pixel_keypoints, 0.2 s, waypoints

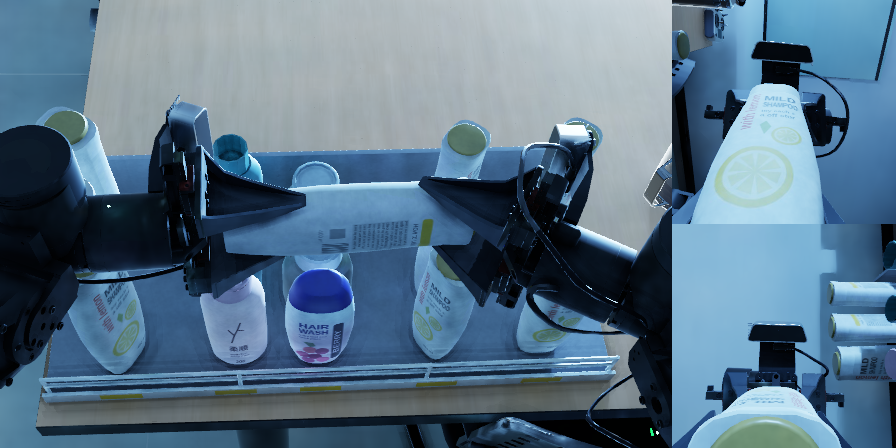R 74 -11 639, -89 -40 24, -1 53 85, 46. L -35 -1 630, 99 -7 7, 2 -54 -84, 51. Camera 872, 4 -52 -85

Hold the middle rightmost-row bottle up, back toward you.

R745584514602432491589538534 L292512498454482524454508473
